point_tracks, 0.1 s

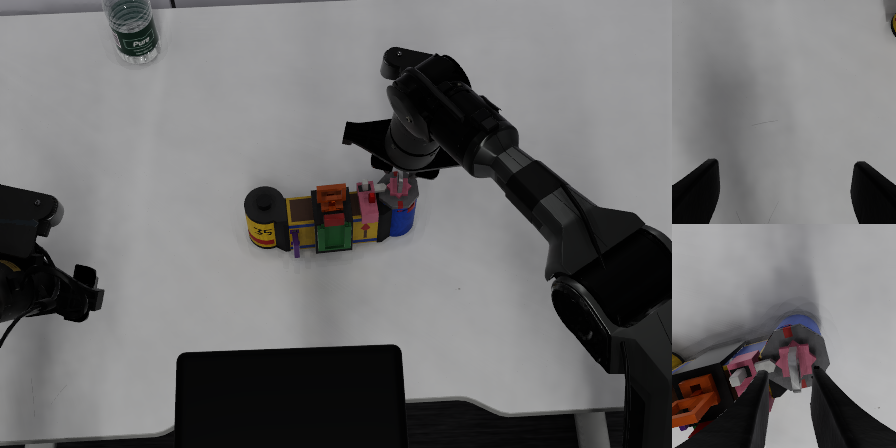R 75 -69 1152, -7 23 97, 98 20 2, 22. L -292 57 1053, 11 -2 99, 97 20 -10, 68. Camera 1144, 0 -45 -89
0: (417.1, 130.5, 1.036)
1: (383.8, 160.2, 1.152)
2: (419.6, 167.5, 1.153)
10: (7.5, 288.2, 0.933)
11: (96.9, 287.3, 1.048)
12: (17.4, 270.0, 1.057)

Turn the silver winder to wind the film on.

0: (417.1, 130.5, 1.036)
1: (384.1, 160.2, 1.152)
2: (419.2, 167.4, 1.153)
10: (8.6, 290.1, 0.936)
11: (98.6, 289.2, 1.050)
12: (18.8, 272.6, 1.060)
